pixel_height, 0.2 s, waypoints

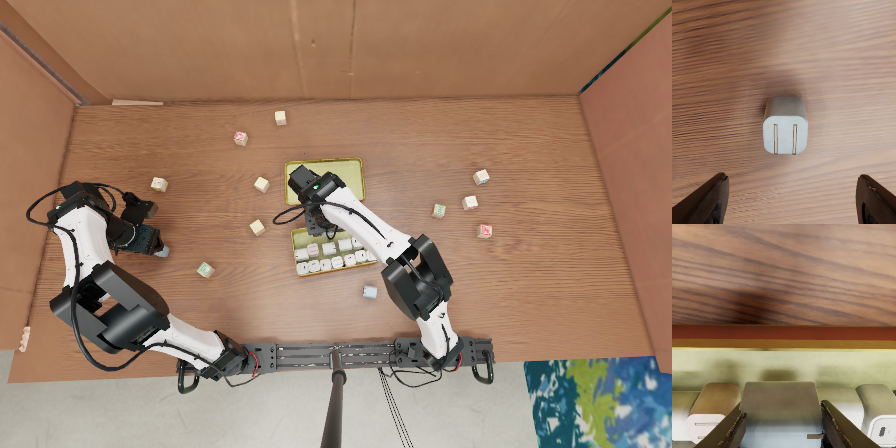R -20 857 252, -1 100 1, 98 0 20, 34. L -479 842 201, 1 100 -1, 99 -1 -14, 59. Camera 932, 0 96 29, 100 0 0

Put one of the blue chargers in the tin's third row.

R329230066497501498489 L148246087500500500501
